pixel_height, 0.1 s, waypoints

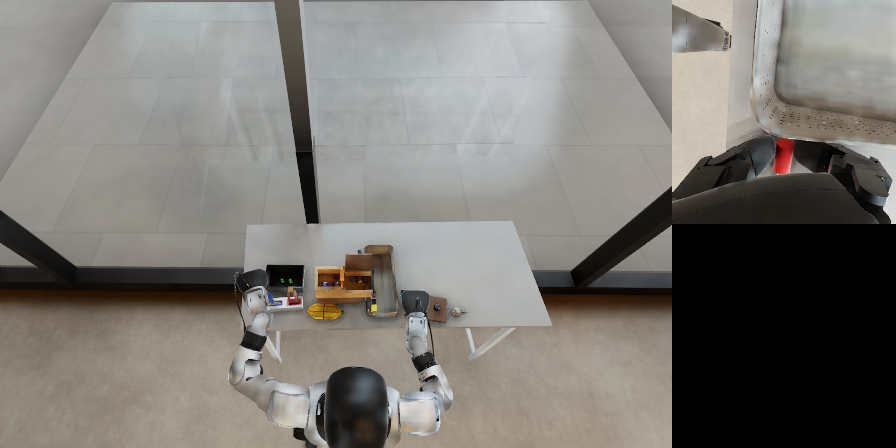R 219 1193 418, -4 100 -3, -15 2 99, 13, tips -18 90 121, -17 110 114, -53 60 56. L -229 1088 435, 6 100 -7, -13 8 99, 37, tips 3 60 128, 3 104 132, 42 40 58. Camera 1204, -1 85 53, 100 1 0

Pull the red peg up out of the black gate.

R409312008500503501487t500500500i500500500 L265295115500500500499t500501500i500499500
